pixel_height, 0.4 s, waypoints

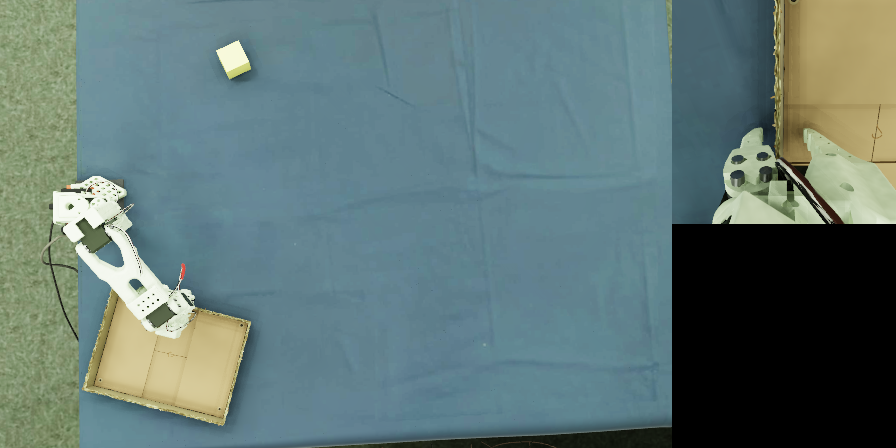R -212 1193 -38, 1 100 -2, -24 -1 -97, 31. Camera 1209, 3 100 8, 100 -3 0

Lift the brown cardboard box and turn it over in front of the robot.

R185303018500497500469
